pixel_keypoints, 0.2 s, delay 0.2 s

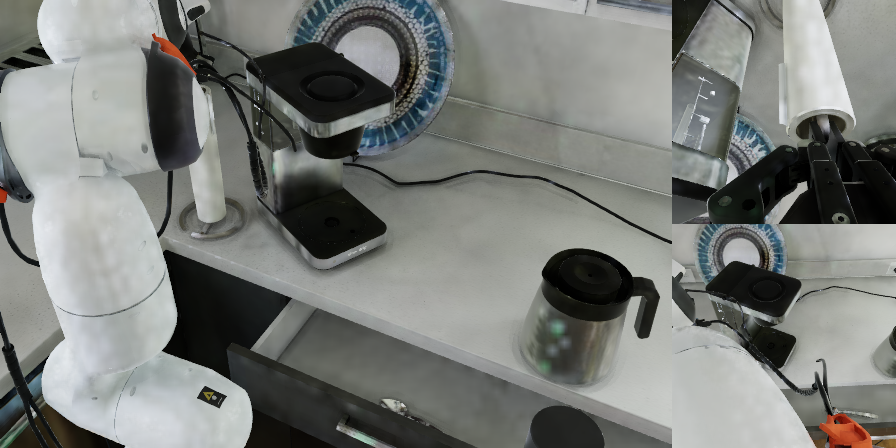R -266 -254 1275, 12 41 91, -97 -15 19, 10. Camera 909, 0 -78 -63

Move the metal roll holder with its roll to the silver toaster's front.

R333224496360288498350286496
